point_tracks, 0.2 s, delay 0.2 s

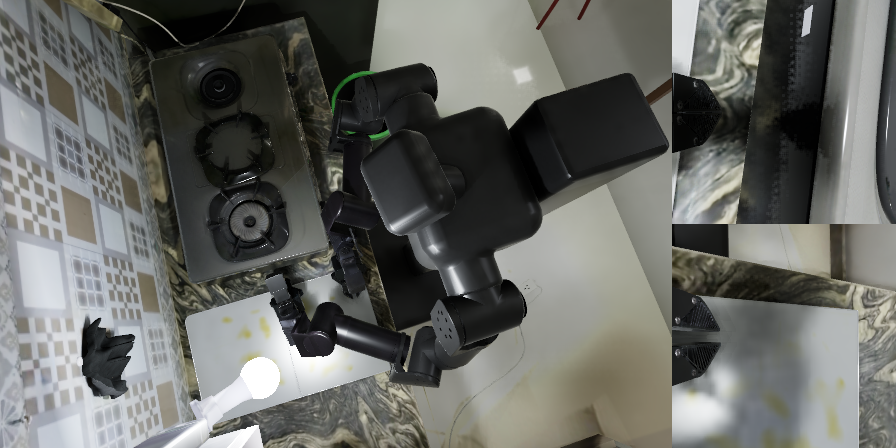R 53 208 1324, 15 69 71, -96 28 -6, 10. L -164 181 1349, -22 -33 92, 92 -37 9, 0. Camera 1394, 0 -22 -97
0: (348.1, 268.3, 1.238)
1: (358.1, 291.2, 1.325)
2: (348.8, 294.0, 1.323)
10: (287.4, 301.7, 1.239)
11: (285.7, 281.3, 1.350)
12: (279.7, 283.8, 1.348)

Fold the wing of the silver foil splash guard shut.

0: (349.1, 269.7, 1.244)
1: (358.5, 292.5, 1.330)
2: (350.2, 295.0, 1.329)
10: (287.0, 300.5, 1.242)
11: (285.4, 280.1, 1.353)
12: (279.3, 282.6, 1.351)
